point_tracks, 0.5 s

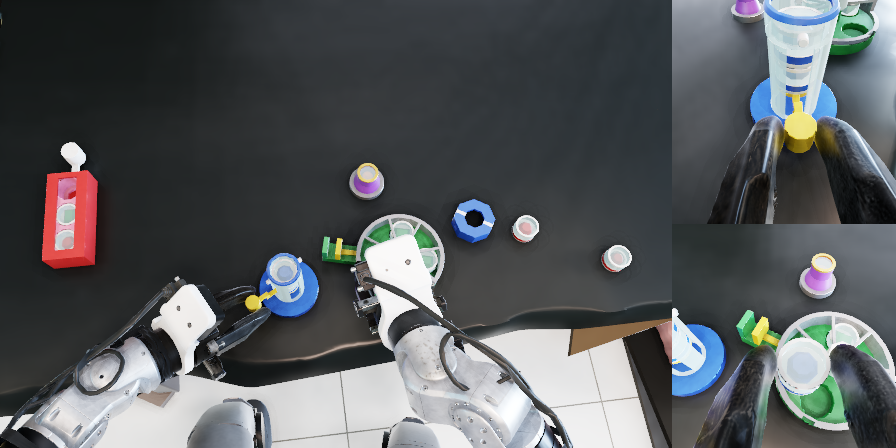R 47 43 659, -23 -51 83, 95 -30 7, 28. L -94 91 693, 73 -36 58, 60 75 -29, 16. Camera 723, 0 -35 -94
0: (417.9, 339.3, 0.559)
1: (359.1, 271.1, 0.657)
2: (401.0, 257.6, 0.660)
10: (156.8, 355.8, 0.623)
11: (261.3, 317.1, 0.688)
12: (243.8, 292.3, 0.698)

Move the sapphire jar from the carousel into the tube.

0: (418.3, 292.7, 0.534)
1: (328.6, 272.7, 0.624)
2: (339.3, 256.9, 0.630)
10: (156.9, 355.7, 0.623)
11: (257.4, 311.6, 0.690)
12: (247.6, 297.7, 0.696)
